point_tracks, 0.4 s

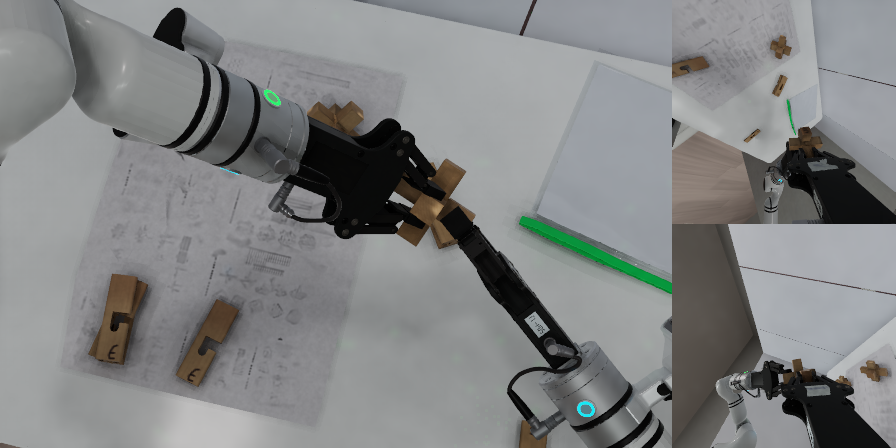R 98 -1 704, -62 -79 4, 15 -7 99, 19. L 63 -17 670, 72 27 64, 53 -81 -25, 19. Camera 949, 0 -29 -96
0: (552.3, 341.7, 0.699)
1: (458.1, 225.0, 0.684)
2: (458.6, 221.7, 0.723)
10: (301.7, 150.6, 0.593)
11: (432.4, 180.5, 0.666)
12: (404.3, 222.2, 0.675)

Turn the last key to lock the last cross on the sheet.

0: (554.1, 345.3, 0.686)
1: (458.8, 223.9, 0.690)
2: (455.3, 227.4, 0.710)
10: (278.1, 195.8, 0.609)
11: (416.3, 207.9, 0.673)
12: (403.5, 227.5, 0.682)
